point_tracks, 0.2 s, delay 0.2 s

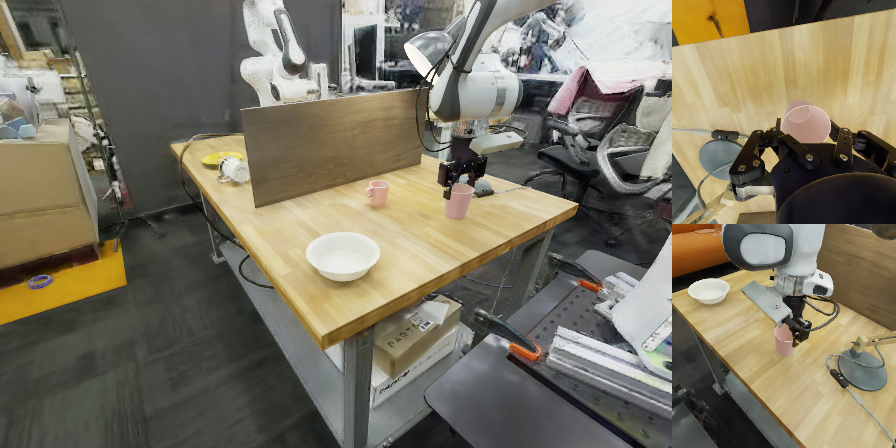R 340 -81 903, 3 88 48, -91 23 -36, 77. Camera 436, -2 -88 -48
0: (465.3, 152.0, 0.845)
1: (471.7, 191.2, 0.920)
2: (444.8, 198.1, 0.885)

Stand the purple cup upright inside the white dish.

0: (465.6, 152.8, 0.846)
1: (465.6, 193.2, 0.915)
2: (450.2, 197.1, 0.894)
